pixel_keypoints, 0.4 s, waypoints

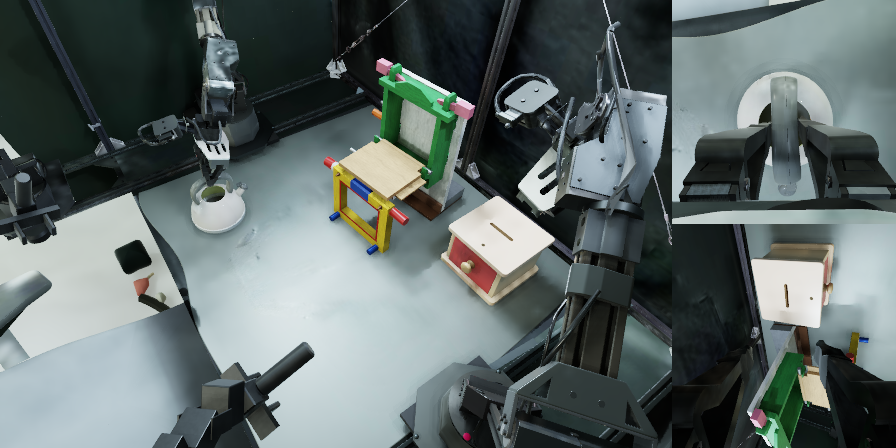R 305 -41 613, 15 25 96, -80 60 -3, 45. L -283 -100 980, -31 72 62, -41 -69 60, 20. Camera 794, -1 -65 -76

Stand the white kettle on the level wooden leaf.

R759400500745430498705473500 L377350479369416476371425487
